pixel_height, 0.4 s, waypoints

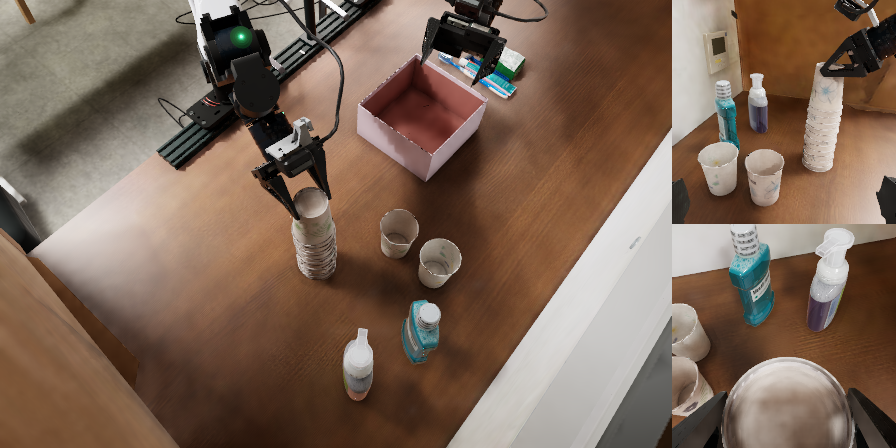R -38 643 367, 47 59 -66, -81 0 -58, 54. L 192 622 616, -45 2 -89, -89 -3 45, 91. Camera 871, 0 89 46, 100 0 0

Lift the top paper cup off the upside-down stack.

R315155345501497500494 L450069249500500500501
